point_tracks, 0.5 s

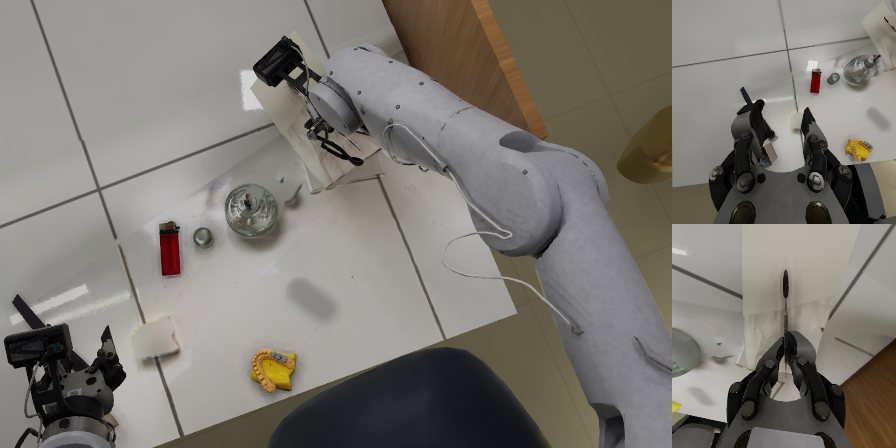R -19 -168 1289, -19 1 98, 69 -71 14, 3. L -323 152 1080, -17 -62 77, 97 -23 4, 48. Camera 1265, 0 -19 -98
0: (338.8, 103.7, 1.171)
1: (318.6, 120.4, 1.287)
2: (329.1, 109.9, 1.290)
10: (80.1, 415.0, 0.988)
11: (111.6, 335.3, 1.081)
12: (59.9, 347.4, 1.079)

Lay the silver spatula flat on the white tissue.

0: (338.0, 106.0, 1.182)
1: (314.8, 125.2, 1.297)
2: (332.7, 107.7, 1.303)
10: (80.1, 414.9, 0.988)
11: (111.7, 335.2, 1.081)
12: (59.7, 347.4, 1.078)
